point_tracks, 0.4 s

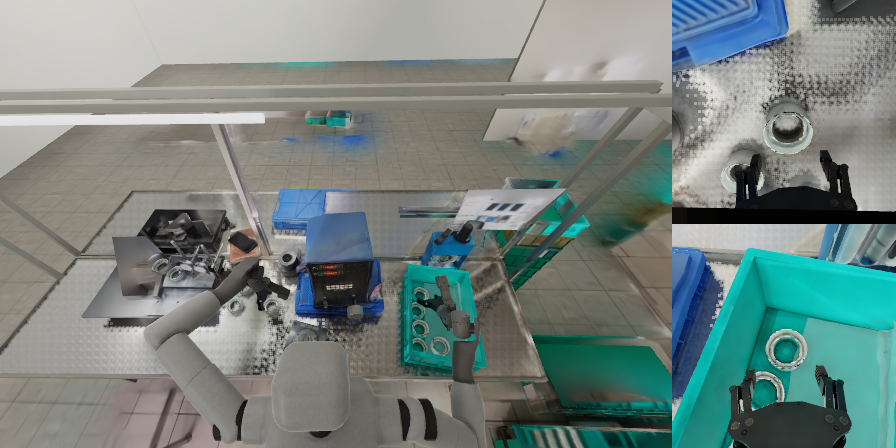R 405 327 1120, -8 -7 99, 99 -10 8, 72. L -318 349 1155, 2 67 74, -22 73 -65, 72. Camera 1168, -2 -66 -75
0: (441.0, 308.8, 1.001)
1: (417.4, 299.2, 1.117)
2: (437.6, 296.7, 1.124)
10: (259.9, 288.0, 1.065)
11: (262.3, 310.2, 1.125)
12: (270.3, 291.5, 1.184)

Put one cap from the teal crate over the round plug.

0: (432.8, 302.2, 1.047)
1: (413.2, 295.6, 1.168)
2: (433.3, 295.3, 1.167)
10: (250.9, 282.9, 1.047)
11: (253.8, 305.6, 1.107)
12: (262.3, 286.8, 1.167)
